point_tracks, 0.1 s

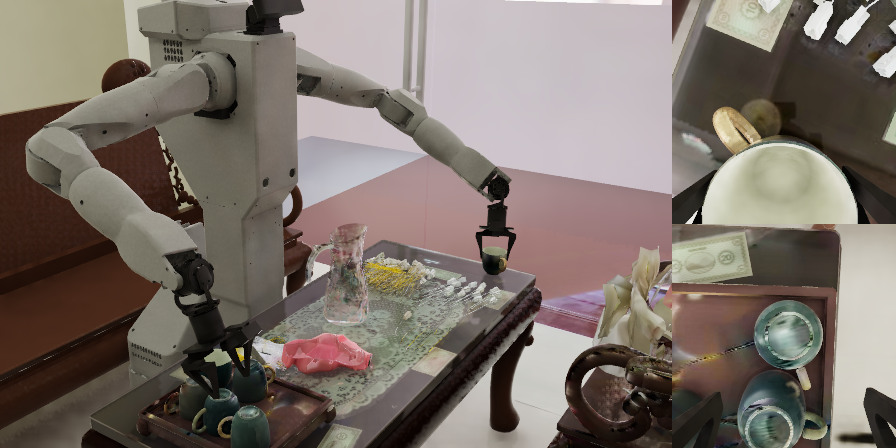R -198 295 1356, 33 93 12, -51 29 -81, 90. L 485 99 2220, -8 99 -6, -98 -7 20, 74. Camera 912, 0 -94 -34
0: (207.1, 322.9, 1.342)
1: (247.7, 368.7, 1.401)
2: (210.9, 395.9, 1.312)
10: (496.9, 217.5, 2.228)
11: (478.7, 255.3, 2.230)
12: (510.1, 257.6, 2.211)

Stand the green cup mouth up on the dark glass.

0: (210.4, 324.1, 1.335)
1: (251.7, 369.4, 1.394)
2: (214.6, 397.4, 1.306)
10: (496.5, 218.2, 2.229)
11: (484.5, 256.4, 2.228)
12: (502.5, 257.9, 2.218)
